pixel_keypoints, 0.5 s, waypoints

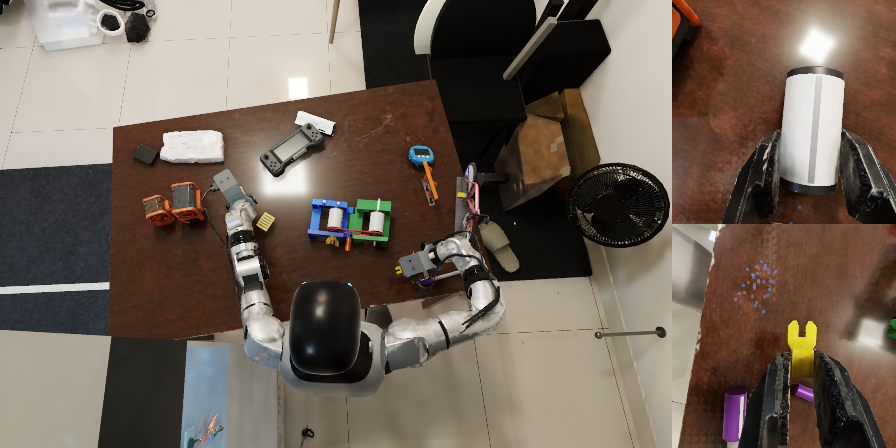R 199 120 1037, -55 36 75, -27 -93 24, 13. L -289 -71 1134, -27 -25 93, 88 -46 13, 40. Camera 1078, -1 -31 -95

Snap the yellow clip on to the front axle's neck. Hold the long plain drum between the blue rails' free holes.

R597523470570546487566537480 L407478500409463498403468502
